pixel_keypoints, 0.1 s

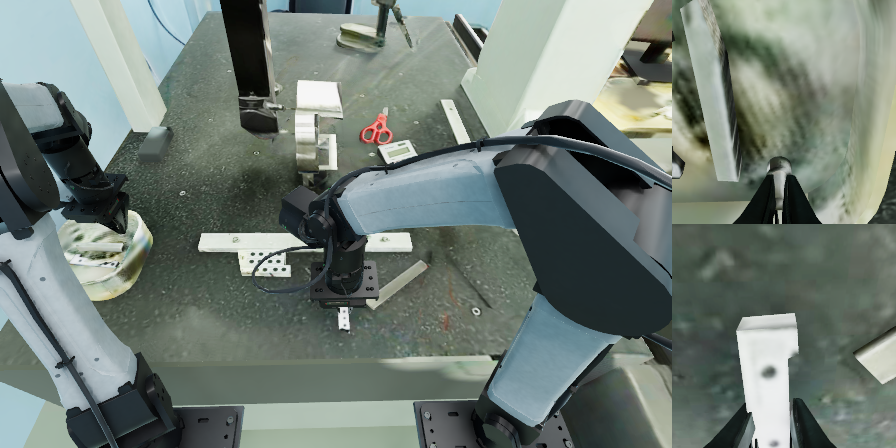R 13 142 581, 1 67 74, 100 -3 1, 18. L -412 5 646, -1 66 75, 3 -75 66, 7. Camera 559, 2 -65 -76

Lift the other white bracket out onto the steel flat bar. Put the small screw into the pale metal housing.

R508566501502624504514623503 L249434500285499498281511505
